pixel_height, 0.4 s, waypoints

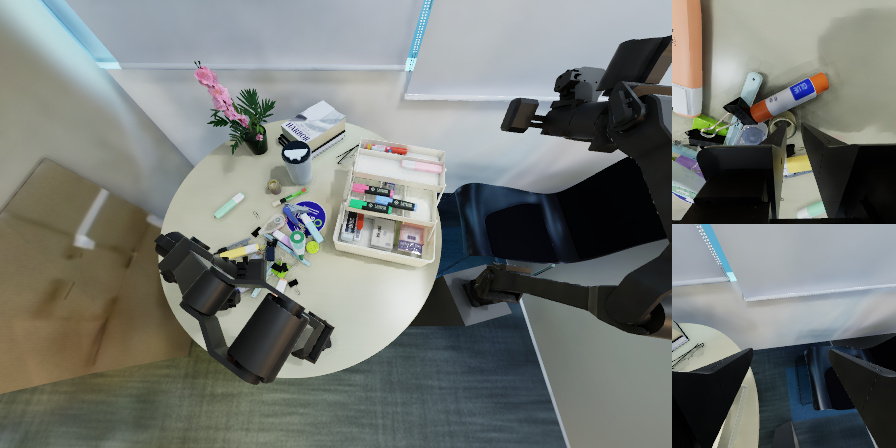R 454 366 433, 10 64 76, 99 2 -15, 86. L -266 625 127, -1 100 10, -100 0 -7, 16. Camera 652, 1 91 42, 100 -1 0

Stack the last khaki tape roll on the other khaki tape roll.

R530121285 L239276024500500500484
